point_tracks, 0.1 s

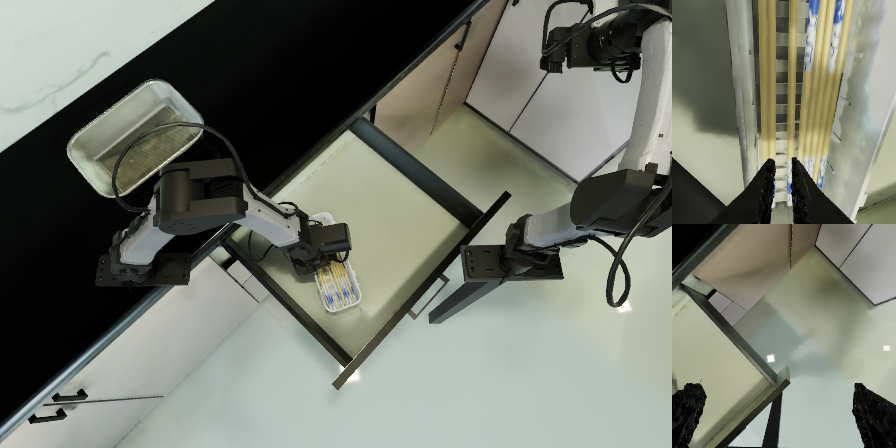R 412 -284 727, -2 -9 100, 100 -2 2, 94. L -41 97 1044, 15 31 94, 92 -39 -2, 13. Camera 894, -1 -36 -93
0: (619.1, 37.7, 0.607)
1: (539.0, 62.4, 0.726)
2: (603.4, 61.8, 0.728)
10: (309.6, 250.5, 0.932)
11: (325.9, 259.9, 1.044)
12: (313.7, 265.0, 1.045)

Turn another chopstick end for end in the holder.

10: (313.7, 246.6, 0.916)
11: (335.5, 253.1, 1.025)
12: (323.8, 258.6, 1.030)
